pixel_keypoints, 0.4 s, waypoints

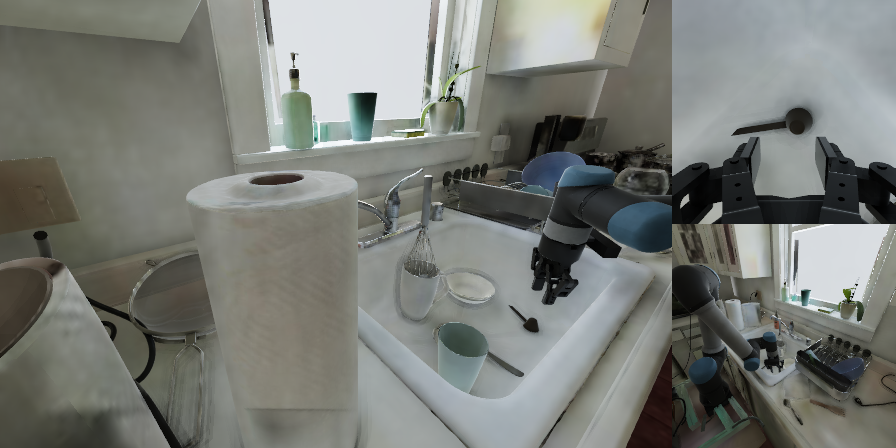R 502 163 653, 6 88 46, -14 47 -87, 41. Camera 521, -2 -93 -38

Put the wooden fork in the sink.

R732518460705565481724595472
